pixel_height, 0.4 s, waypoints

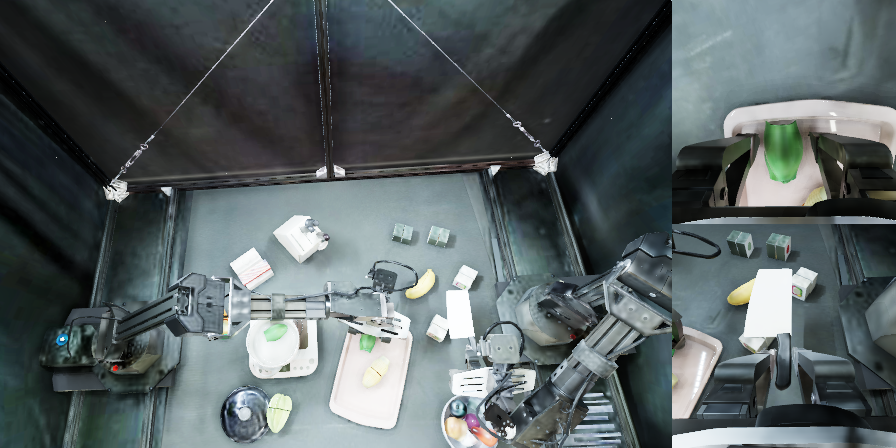R 266 895 124, -4 70 71, 100 2 4, 14. L 58 994 176, 0 100 -1, 96 -1 -27, 43. Camera 1009, -2 91 42, 100 2 0

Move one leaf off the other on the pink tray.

R474349114500500500486 L370333014500500500490
